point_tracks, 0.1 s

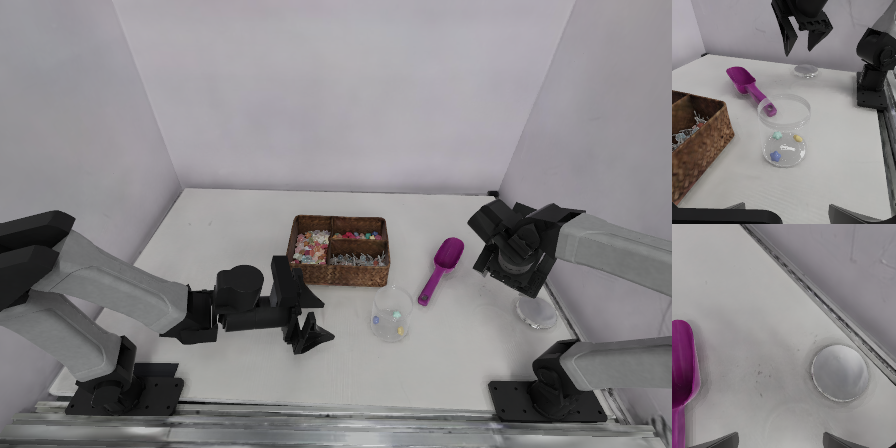R 364 130 710, 42 25 87, 76 43 -49, 72. L -25 197 658, 92 4 40, 29 64 -72, 73. Camera 678, 1 -75 -66
0: (504.4, 277.5, 0.606)
1: (481.9, 272.8, 0.733)
2: (524.7, 294.6, 0.688)
10: (263.9, 326.3, 0.610)
11: (329.8, 342.0, 0.624)
12: (317.8, 302.5, 0.691)

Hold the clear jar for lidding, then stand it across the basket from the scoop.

0: (518.5, 277.5, 0.618)
1: (500.8, 272.2, 0.743)
2: (543.6, 296.4, 0.690)
10: (274.0, 327.5, 0.624)
11: (338.9, 341.1, 0.636)
12: (326.2, 302.6, 0.703)
